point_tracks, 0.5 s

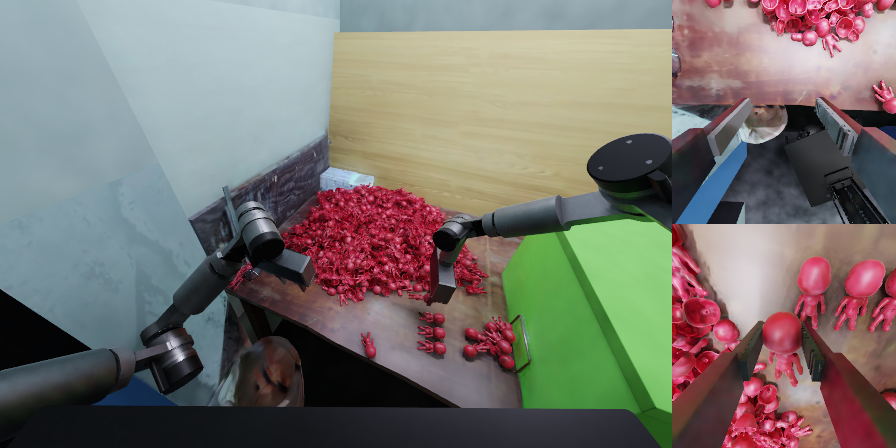R 303 241 743, 0 78 63, -29 60 -75, 28. L -120 172 647, 10 61 79, 92 25 -30, 57. Base. Camera 720, 0 -78 -63
0: (439.9, 274.6, 0.667)
1: (429.2, 292.1, 0.761)
2: (429.4, 304.7, 0.725)
10: (281.5, 264.9, 0.552)
11: (305.5, 289.3, 0.635)
12: (282.0, 280.2, 0.659)
base: (0.000, 0.000, 0.000)

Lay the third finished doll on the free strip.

0: (454.1, 273.5, 0.675)
1: (442.1, 294.4, 0.758)
2: (442.4, 299.5, 0.743)
10: (281.5, 264.9, 0.552)
11: (305.5, 289.3, 0.635)
12: (282.0, 280.3, 0.659)
base: (0.000, 0.000, -0.003)
